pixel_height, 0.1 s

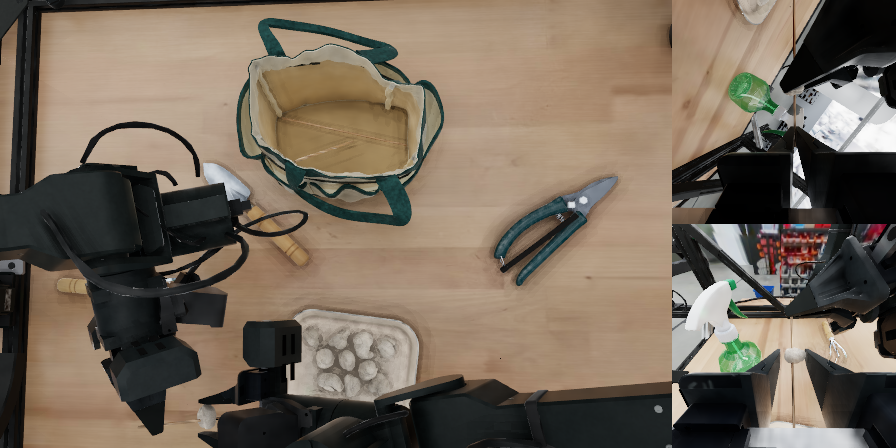R -165 584 -114, -91 41 0, -1 -1 100, 27. L -210 551 -111, 13 29 -95, 55 -82 -18, 1. Camera 706, -8 99 12, 100 8 0

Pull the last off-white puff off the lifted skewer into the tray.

R211417123500500501488 L153421155500500500499
